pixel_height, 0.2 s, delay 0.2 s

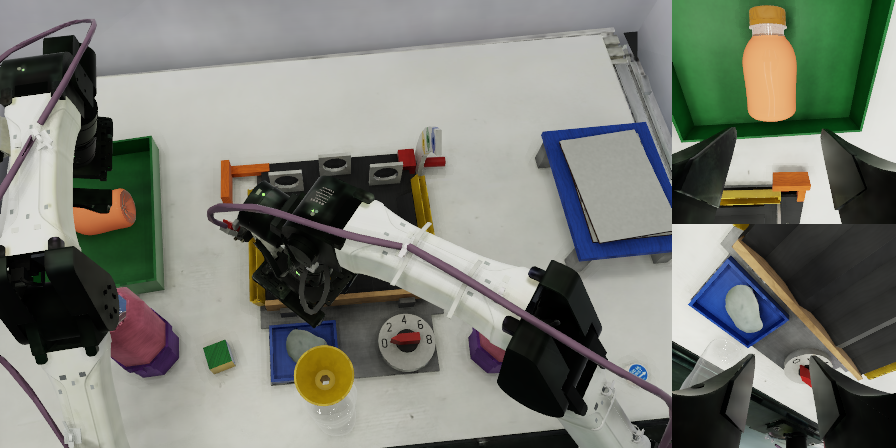R -30 784 262, -15 99 7, 60 3 80, 53. L -366 764 442, -39 92 1, -14 -6 99, 83. Camera 888, -2 90 44, 100 2 0

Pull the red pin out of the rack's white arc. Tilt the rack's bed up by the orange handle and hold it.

R402247155494579496482 L126183132495538500460
